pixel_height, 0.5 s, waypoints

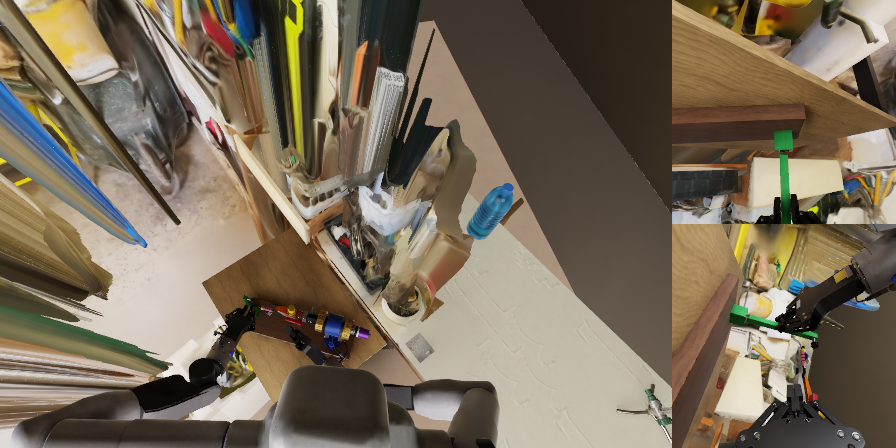R -125 1134 264, -73 -12 67, -13 -94 -31, 0. L -250 1147 325, 23 50 84, -96 0 27, 11. Camera 1202, 1 88 47, 100 -1 0

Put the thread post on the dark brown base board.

R289328068500500500500 L249309047500500500489
